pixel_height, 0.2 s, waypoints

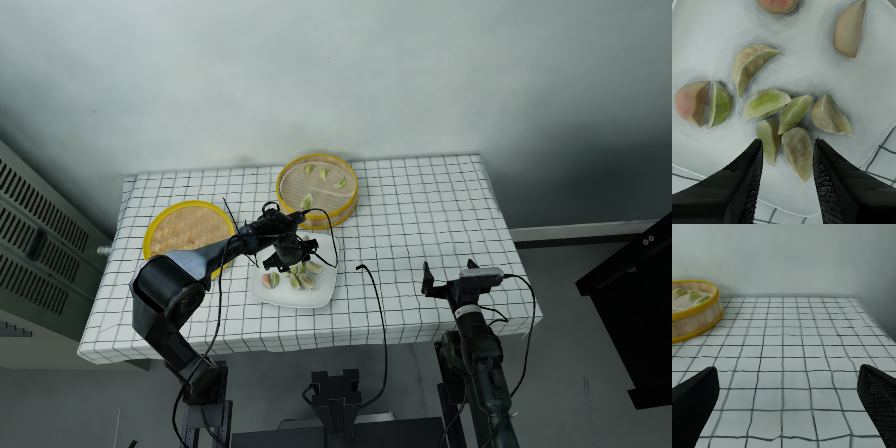R 257 758 376, -5 27 96, 100 -1 6, 99. L -121 831 420, 4 100 9, 91 -7 40, 34. Camera 916, -1 83 55, 100 2 0

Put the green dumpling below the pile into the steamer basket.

R448266158 L294271074497496501499
